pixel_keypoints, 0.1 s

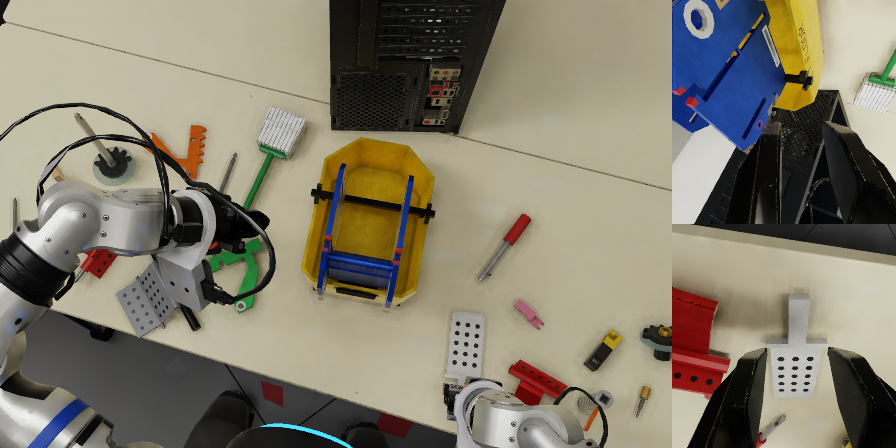R 163 212 870, 2 10 99, -99 -13 3, 36. L -91 -6 772, 54 -4 84, -81 -28 51, 23. Camera 942, 0 -32 -95

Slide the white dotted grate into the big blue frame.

R650780509655761508607751508 L337498500405485498430499501
